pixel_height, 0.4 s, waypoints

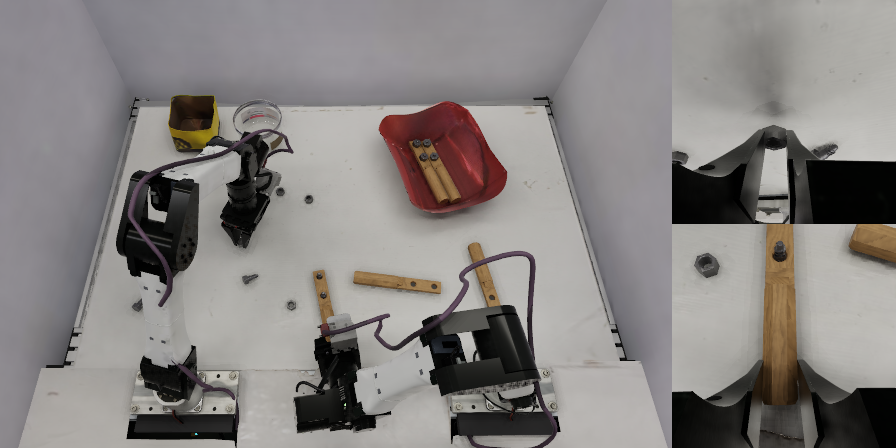R -3 957 253, -19 44 88, 98 -1 22, 27. L -210 945 490, -4 100 -4, 93 3 -36, 19. Camera 978, 0 87 49, 100 0 0

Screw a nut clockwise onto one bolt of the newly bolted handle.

R334345022500500500473 L259241059504455497481
